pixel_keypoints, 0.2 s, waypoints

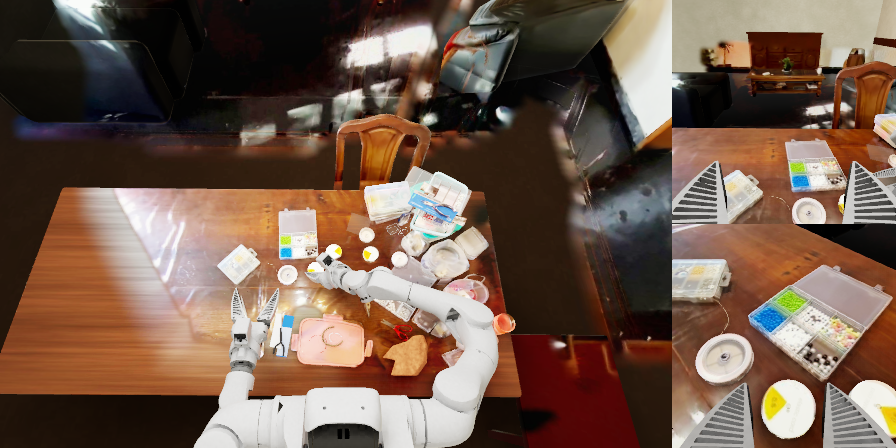R -79 166 1414, -48 -7 87, 68 -66 32, 72. L -249 215 1152, 1 -70 72, 100 1 0, 119. Camera 1415, 1 -42 -91

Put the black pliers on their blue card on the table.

R494572500470577498489550501
